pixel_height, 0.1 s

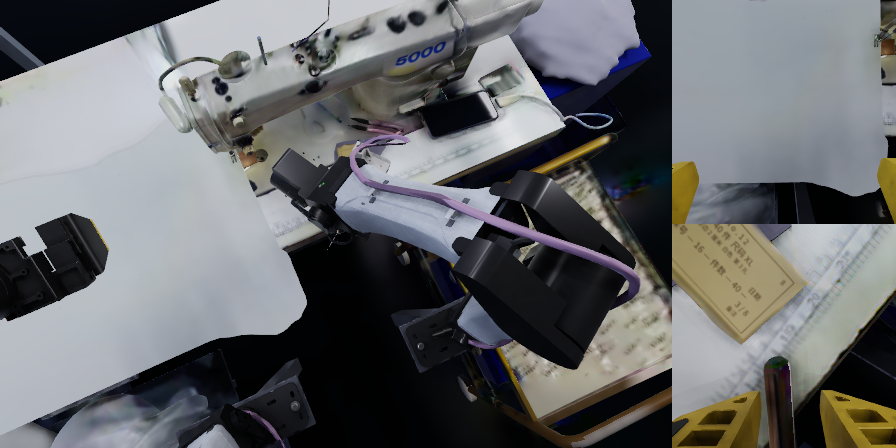R 31 678 183, 16 95 26, 89 -3 -46, 31. L -302 391 51, -18 90 40, 91 0 41, 94. Camera 704, 0 98 22, 100 0 0

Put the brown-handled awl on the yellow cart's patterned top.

R351207011501498502499
